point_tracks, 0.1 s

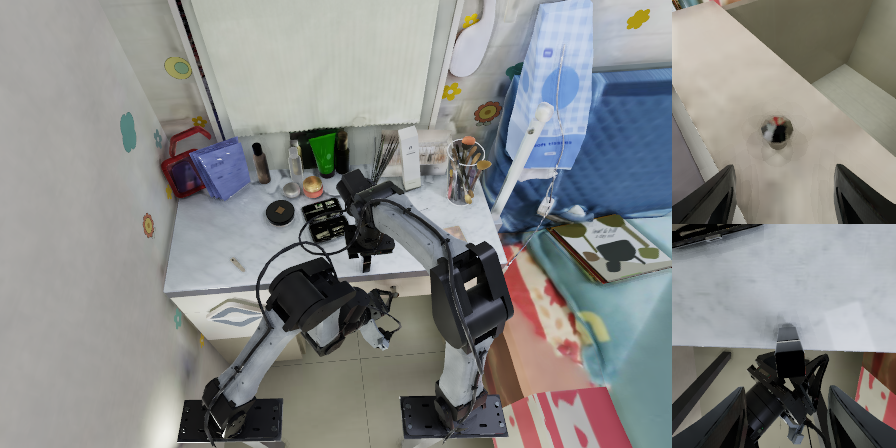R 71 63 935, 0 42 91, 99 -13 6, 50. L 121 204 1067, 64 -19 74, -59 50 63, 60. Camera 924, -2 -56 -83
0: (370.4, 230.4, 0.827)
1: (351.7, 253.2, 0.933)
2: (381.1, 249.3, 0.938)
10: (353.8, 316.8, 0.977)
11: (371.6, 306.3, 1.092)
12: (391.5, 294.7, 1.041)

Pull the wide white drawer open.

0: (371.4, 231.9, 0.835)
1: (352.6, 254.4, 0.941)
2: (381.5, 250.2, 0.946)
10: (356.3, 315.6, 0.982)
11: (374.7, 304.8, 1.095)
12: (393.0, 294.2, 1.048)
